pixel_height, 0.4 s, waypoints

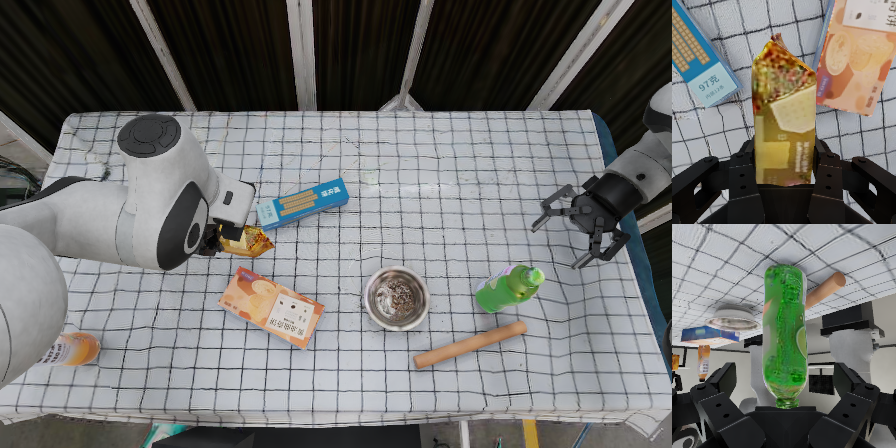R 411 695 225, -69 43 -58, 65 0 -76, 85. L -208 713 255, -1 100 0, -22 -1 -98, 42. Camera 852, 1 93 36, 100 -1 0

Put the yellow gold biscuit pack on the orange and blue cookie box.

R555247158 L262270138500520500499
